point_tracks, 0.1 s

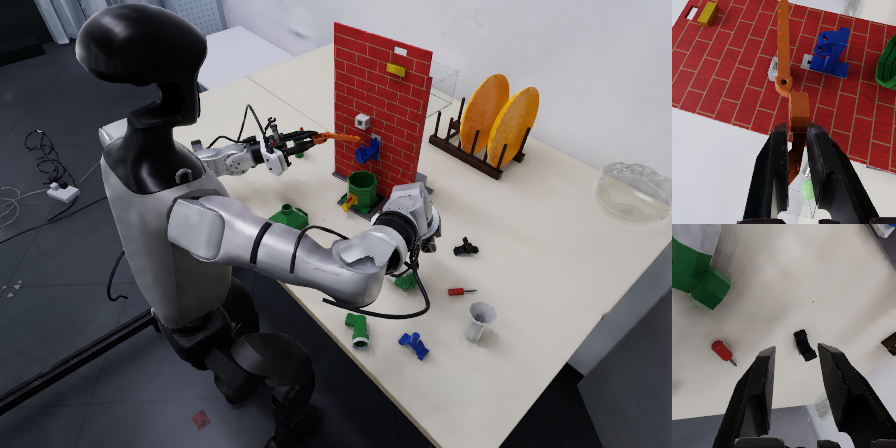R 175 35 813, 36 38 85, 7 -92 38, 29. L -47 -180 926, 96 -26 -4, 24 79 57, 11. Camera 683, 0 -70 -72
0: (416.5, 217.5, 0.711)
1: (429.9, 255.2, 0.804)
2: (429.5, 230.4, 0.823)
10: (259.9, 154.3, 0.931)
11: (315.9, 145.8, 0.935)
12: (312.0, 132.6, 0.917)

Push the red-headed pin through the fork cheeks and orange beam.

0: (425.2, 235.1, 0.708)
1: (449.4, 281.5, 0.776)
2: (444.2, 258.6, 0.807)
10: (259.7, 156.2, 0.929)
11: (315.1, 145.8, 0.929)
12: (312.7, 137.4, 0.918)
